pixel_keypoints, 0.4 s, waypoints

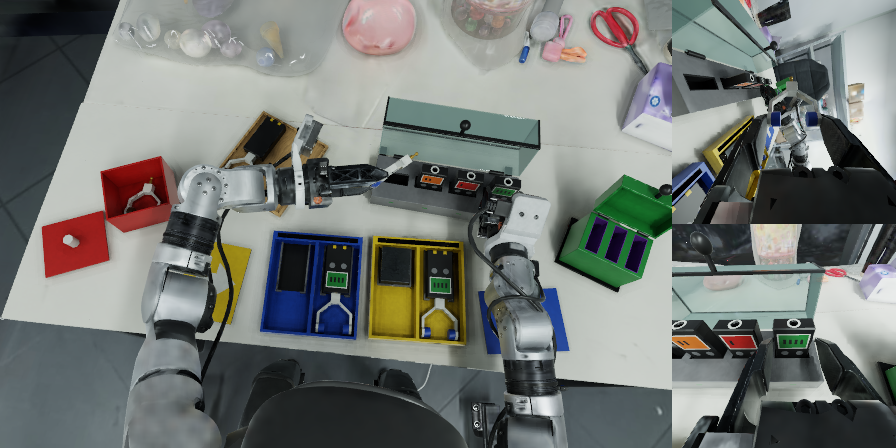R 262 -45 685, 18 -78 60, 98 18 -5, 45. L 52 -60 589, 99 -9 14, 13 -9 -99, 54. Camera 692, 0 -35 -94

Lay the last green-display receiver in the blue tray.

R672550499645448498690460498 L450444500544427509534440492
